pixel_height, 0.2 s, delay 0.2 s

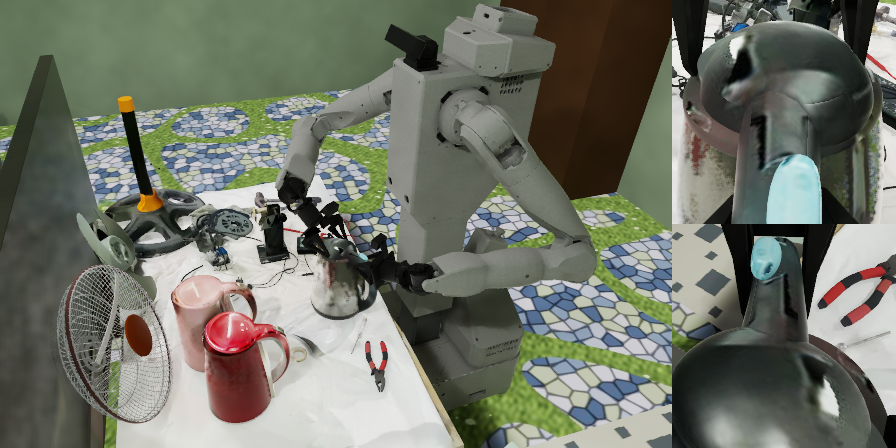R -1 913 1217, 63 60 -49, -62 1 -79, 85. L 68 936 1166, -74 26 62, 63 -2 77, 30. Camera 1131, 0 56 83, 100 0 0

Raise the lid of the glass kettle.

R341239255517500522494 L360264195500500499470
